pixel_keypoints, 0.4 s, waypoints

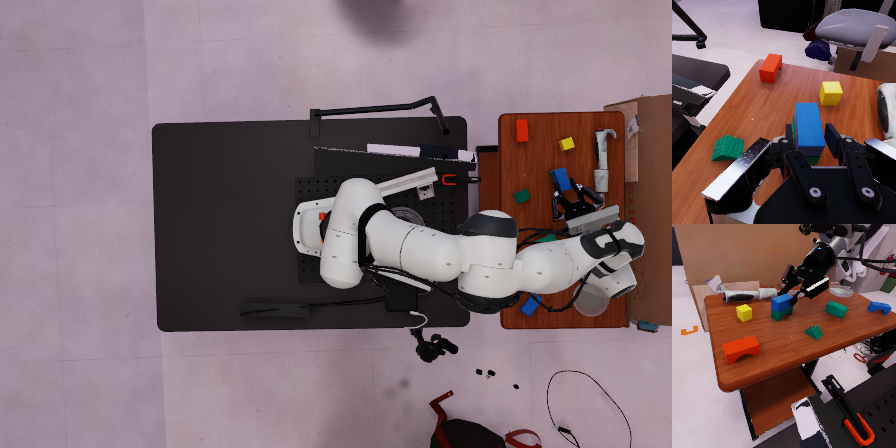R 615 -105 1947, -26 -81 52, 95 -32 -3, 42. Camera 2018, -3 3 -100

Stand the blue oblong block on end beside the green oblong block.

R746496501717447501736438501
